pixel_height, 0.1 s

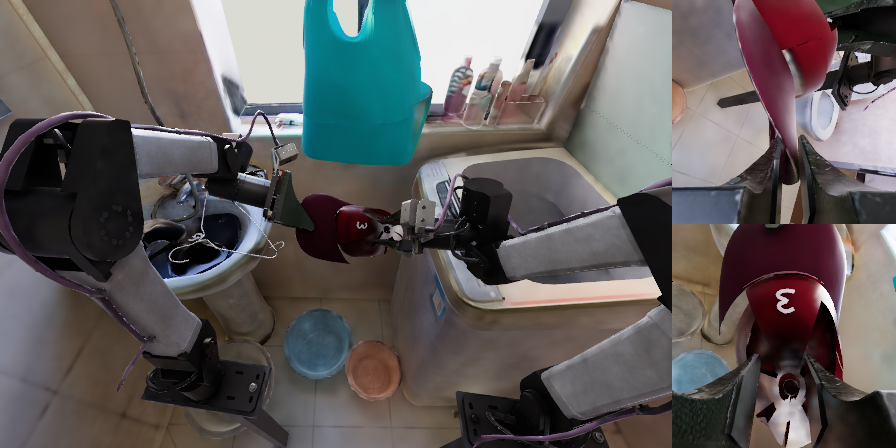R 73 432 384, -95 14 27, 15 -54 83, 36. L -72 412 394, 93 36 -1, 28 -75 -60, 12. Camera 1034, -3 73 69, 100 3 0

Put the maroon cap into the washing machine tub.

R379224614507502501464 L308223624497500499488
